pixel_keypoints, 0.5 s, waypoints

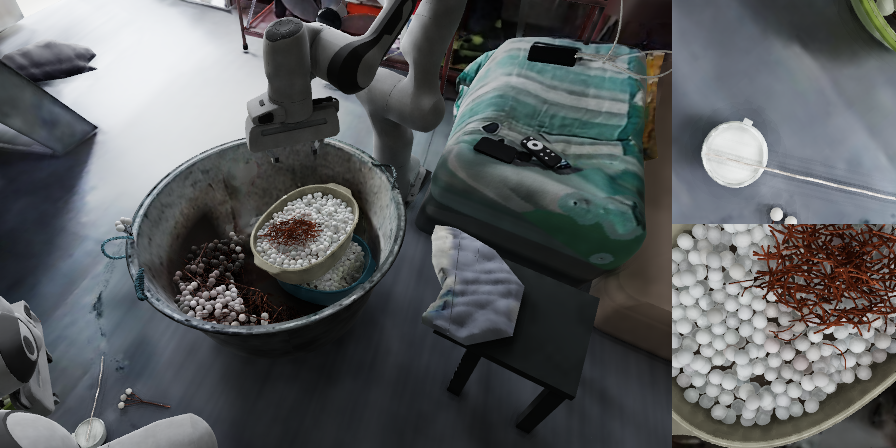R -91 -157 1036, 1 68 73, -95 24 -21, 78. L -534 287 863, 4 66 75, -49 -64 59, 77. Camera 1065, 0 -64 -77

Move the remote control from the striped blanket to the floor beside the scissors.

R551349423565410434526428430 L179686500212696502218766498
